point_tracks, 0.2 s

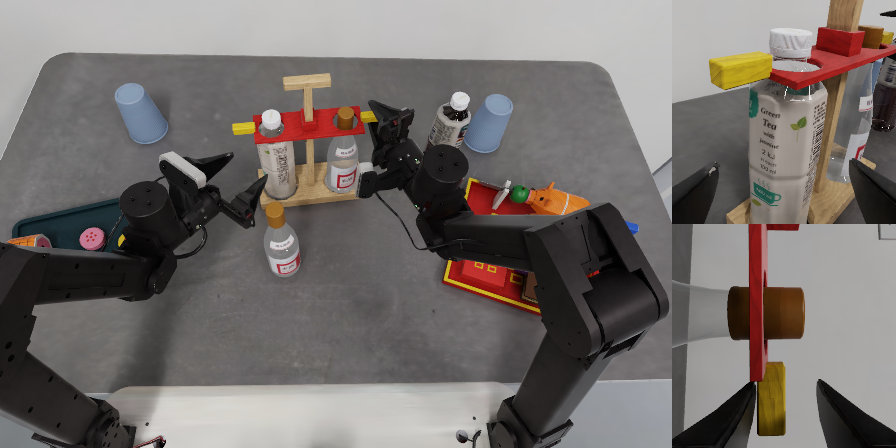R 62 -184 708, -47 -80 37, 4 -44 -90, 36. L -153 -90 717, 61 -62 50, 79 52 -32, 77. Camera 747, 3 -46 -89
0: (412.0, 167.3, 0.663)
1: (371.4, 124.3, 0.733)
2: (375.4, 101.6, 0.683)
10: (189.9, 214.0, 0.657)
11: (266.5, 185.0, 0.701)
12: (224.9, 157.4, 0.732)

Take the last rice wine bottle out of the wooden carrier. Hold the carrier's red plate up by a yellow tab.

0: (412.6, 170.1, 0.666)
1: (372.0, 129.1, 0.740)
2: (375.8, 104.5, 0.686)
10: (189.0, 213.5, 0.649)
11: (259.9, 172.1, 0.681)
12: (227.7, 160.7, 0.726)
